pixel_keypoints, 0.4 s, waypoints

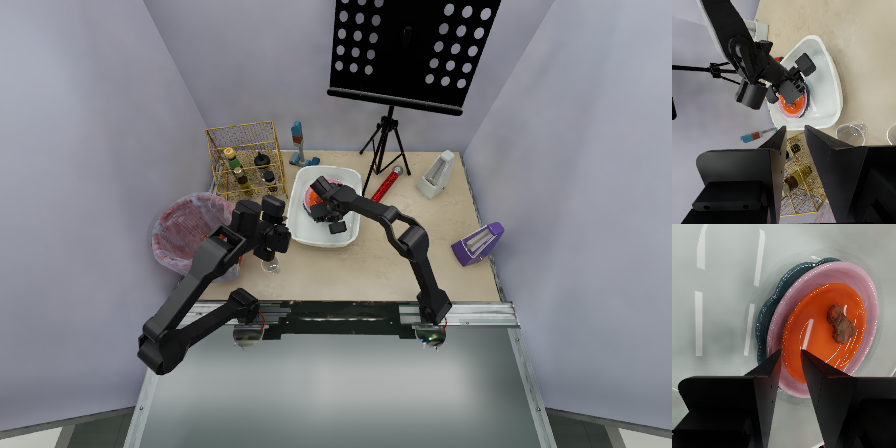R -17 -51 1051, -11 9 99, -22 -97 6, 21. L -156 -7 787, 42 -29 86, -27 86 42, 20. Camera 950, 0 -48 -88

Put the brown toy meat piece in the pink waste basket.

R501462440498476447496465447 L425506520448514525449476527
